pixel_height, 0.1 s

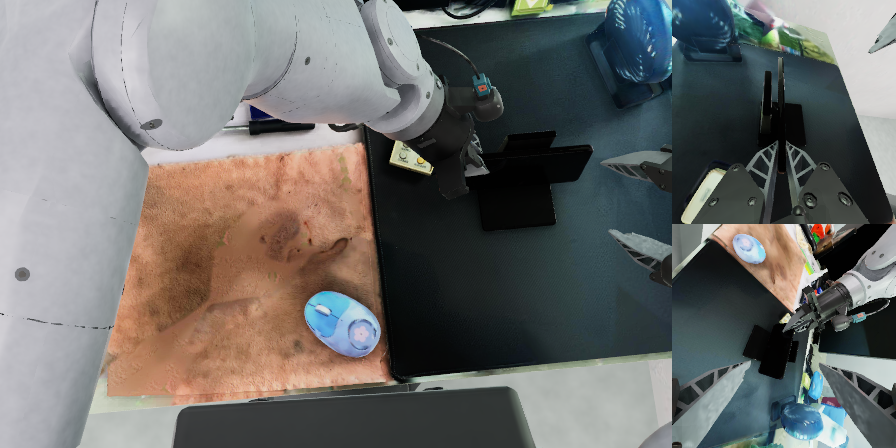R 277 689 190, -57 67 47, -29 -71 65, 81. L 163 794 258, 59 80 -13, 8 -22 -97, 8. Camera 859, 0 97 24, 100 0 0

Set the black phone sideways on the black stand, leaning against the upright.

R616201169500500500501 L476167058500500500492
